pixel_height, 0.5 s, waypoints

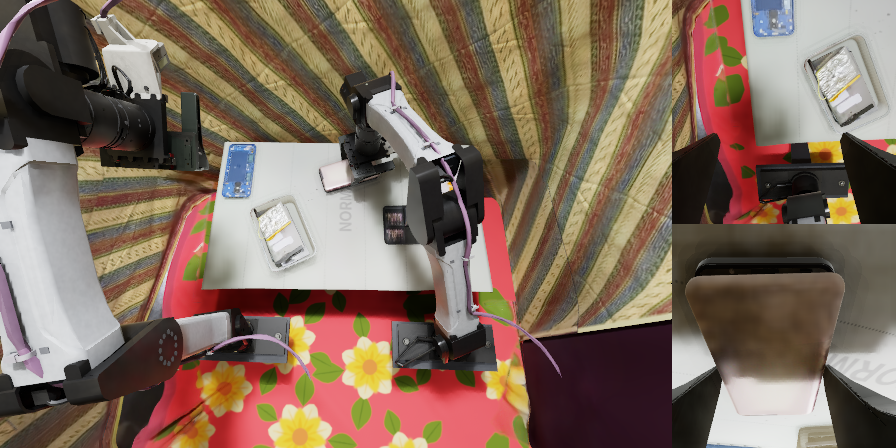R 25 684 367, 0 100 -1, 31 -1 -95, 72. L -261 408 239, 2 88 47, 100 1 -7, 87. Camera 714, -2 95 30, 100 2 0

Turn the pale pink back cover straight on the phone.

R351171023498501499493 L176159306
